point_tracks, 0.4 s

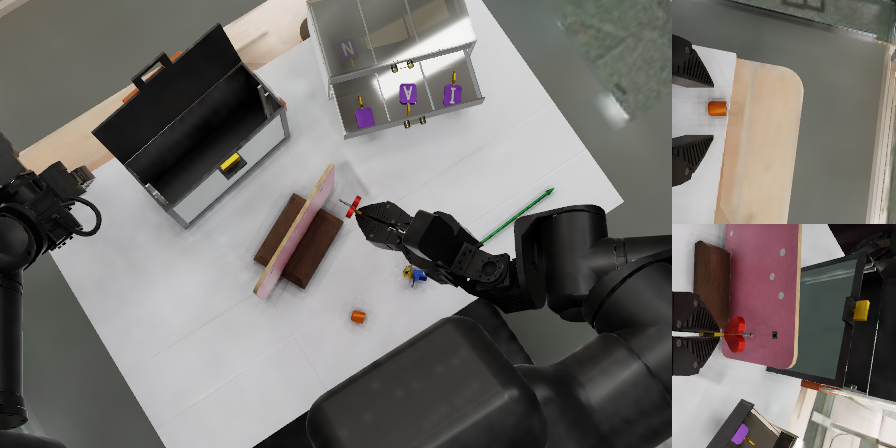R 46 -8 1247, -65 -28 70, 49 -86 11, 3. L -406 -44 1311, -16 -5 99, 76 -64 9, 46. Camera 1338, 0 -16 -99
0: (429.5, 243.2, 1.163)
1: (364.3, 225.2, 1.246)
2: (372.3, 211.1, 1.249)
10: (52.5, 195.4, 1.192)
11: (82.4, 180.4, 1.314)
12: (47.9, 208.4, 1.308)

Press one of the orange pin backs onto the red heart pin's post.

0: (427.5, 244.4, 1.161)
1: (362.8, 225.3, 1.244)
2: (369.9, 213.4, 1.247)
10: (51.1, 196.0, 1.192)
11: (81.0, 181.0, 1.314)
12: (46.0, 209.3, 1.307)
